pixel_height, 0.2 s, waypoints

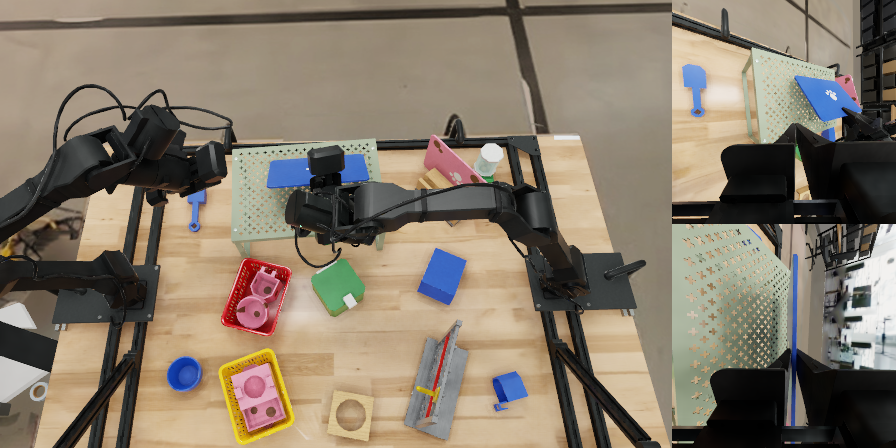R -46 801 468, -33 54 77, -5 -83 56, 4. L -236 766 449, 54 78 32, 82 -57 2, 0. Camera 1020, -1 90 43, 100 2 0

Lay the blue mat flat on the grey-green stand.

R319184210500500500496 L216181255500500500500
